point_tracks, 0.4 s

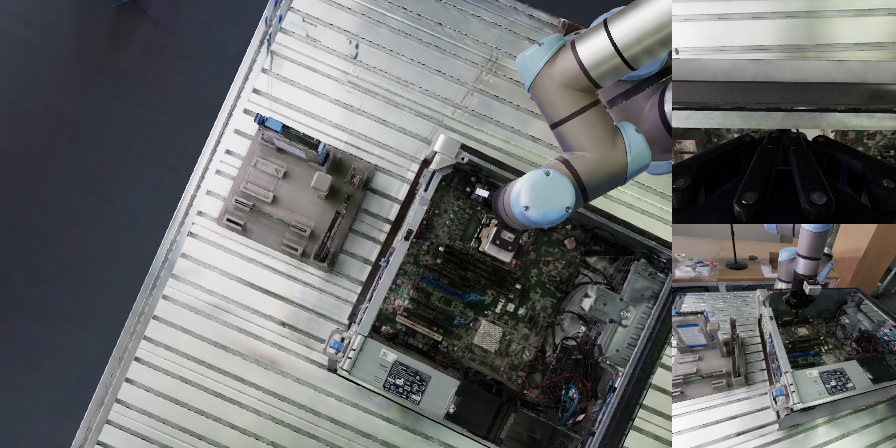R 275 -23 1403, 0 4 100, 91 42 -2, 0. Camera 1494, 0 -4 -100
0: (516.6, 205.5, 1.283)
1: (495.6, 207.6, 1.403)
2: (506.5, 212.6, 1.403)

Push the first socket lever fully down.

0: (526.9, 211.5, 1.297)
1: (505.2, 213.0, 1.417)
2: (516.0, 218.0, 1.417)
